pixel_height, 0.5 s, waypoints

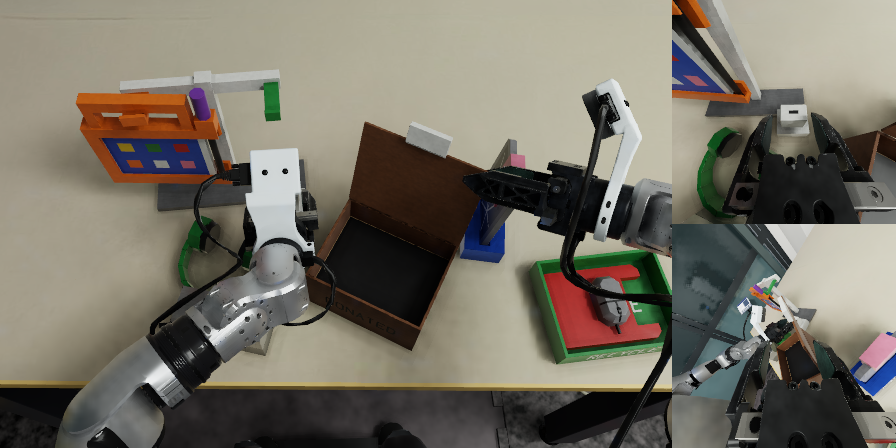R 145 479 298, -85 27 45, 50 69 53, 56. L -67 609 352, -7 48 87, 99 -4 10, 50. Camera 677, 0 89 46, 100 0 0

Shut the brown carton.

R455233203501499502501 L282188129527535528481
